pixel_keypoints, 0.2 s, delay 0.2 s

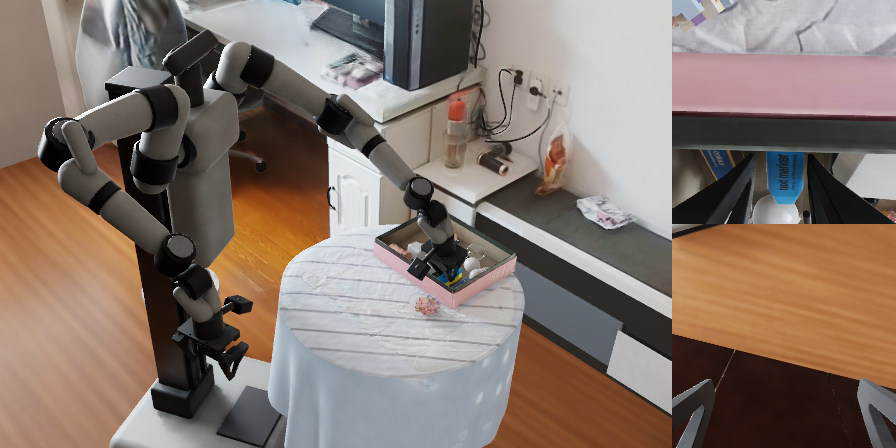R -238 271 1498, -1 82 57, 84 32 -44, 89. L 278 127 1957, 17 73 67, -65 -43 63, 33. Camera 1249, 0 -83 -56

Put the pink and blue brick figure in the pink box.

R372640500356693500399727500 L604518493602564492615576494
